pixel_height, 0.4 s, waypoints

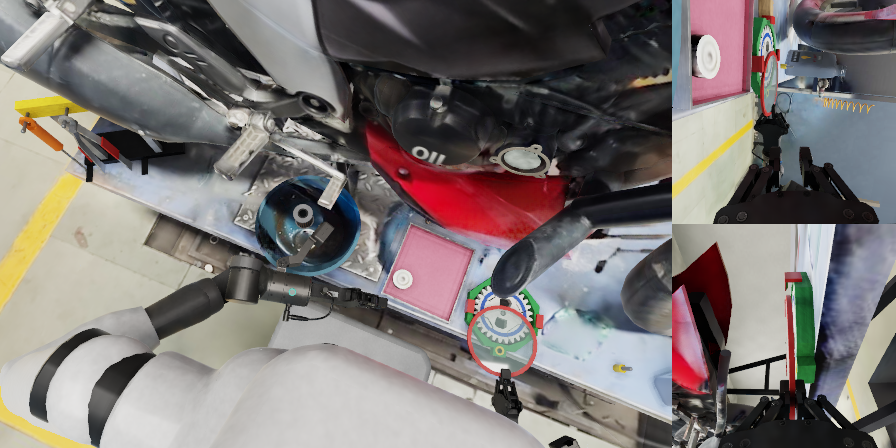R 340 877 -33, 6 0 100, 1 100 0, 5. L 85 794 95, 97 20 -13, 20 -98 -1, 18. Camera 904, 0 95 30, 100 0 0

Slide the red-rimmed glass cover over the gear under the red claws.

R503372020500500500495 L380303110500500500501
